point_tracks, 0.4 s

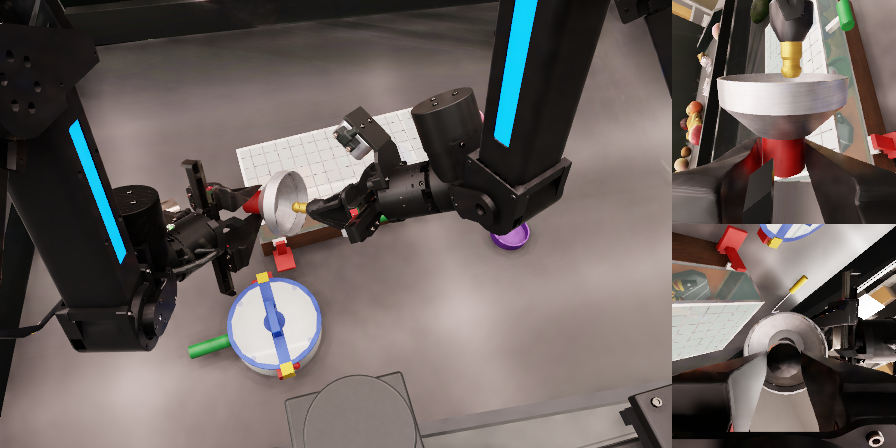R -13 -17 597, -83 15 54, -43 45 -79, 26. L -103 -27 633, 53 -44 72, 13 89 45, 30. Camera 713, 0 -48 -88
0: (416.6, 191.8, 0.533)
1: (333.2, 202.1, 0.615)
2: (316.1, 218.4, 0.579)
10: (185.1, 248.1, 0.546)
11: (259.5, 220.6, 0.644)
12: (251.5, 185.0, 0.621)

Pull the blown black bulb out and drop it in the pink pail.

0: (429.6, 190.0, 0.524)
1: (337.9, 204.6, 0.595)
2: (330.9, 211.9, 0.579)
10: (185.1, 248.2, 0.546)
11: (257.2, 210.3, 0.637)
12: (254.1, 196.1, 0.628)
